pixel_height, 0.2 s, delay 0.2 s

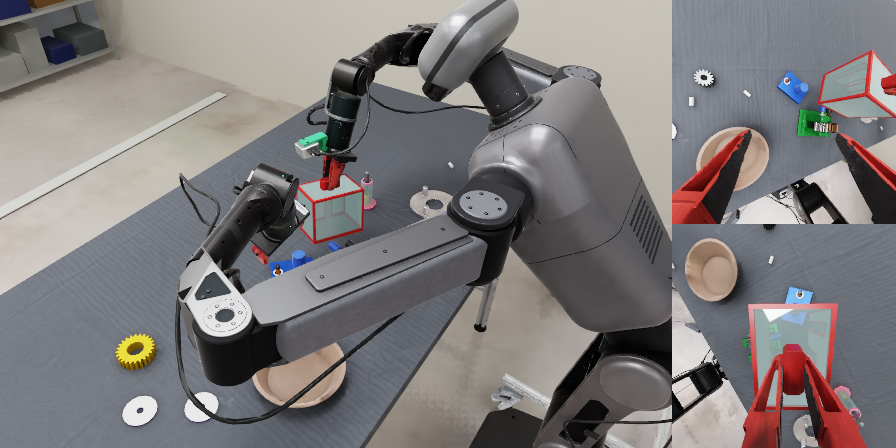R -13 665 979, -23 95 -24, -46 11 88, 20. L -101 656 768, -4 85 52, 66 -37 66, 90. Camera 906, 0 63 78, 100 0 0

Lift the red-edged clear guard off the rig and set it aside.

R301169210502514502480 L282240251
